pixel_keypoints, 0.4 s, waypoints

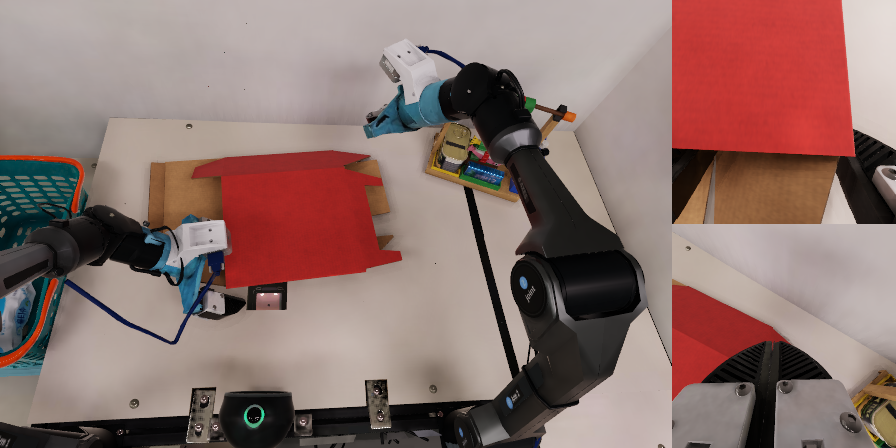R 72 -188 713, -46 -10 88, 79 -50 35, 0. L -181 90 715, 55 32 77, 19 85 -49, 91. Camera 711, 10 -47 -88

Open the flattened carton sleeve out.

R584326500 L347538500406606508402516500
